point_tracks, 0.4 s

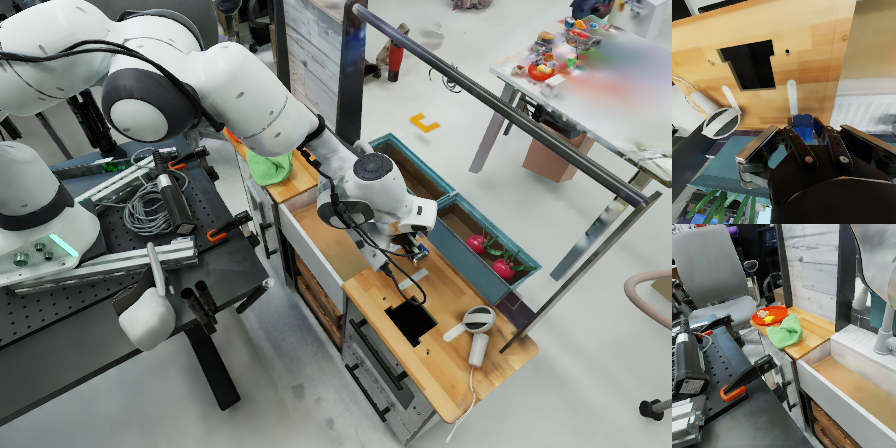R 188 78 1002, 36 53 77, -45 -62 64, 38. Camera 927, 1 -60 -80
0: (401.1, 230.2, 0.910)
1: (419.6, 263.8, 0.984)
2: (406.1, 247.9, 1.021)

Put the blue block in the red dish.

0: (399.0, 229.4, 0.905)
1: (412.3, 258.1, 0.992)
2: (407.5, 252.4, 1.005)
